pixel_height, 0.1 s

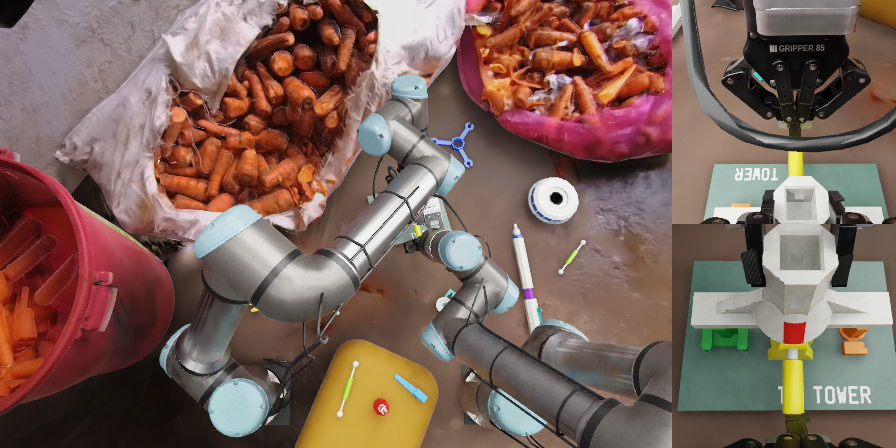R 224 1201 249, -7 96 27, 97 1 23, 0. L 202 1141 339, 15 81 -56, -97 2 -24, 35. Camera 1265, 0 97 24, 100 0 0

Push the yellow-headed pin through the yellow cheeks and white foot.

R421239063 L415201124500500500465
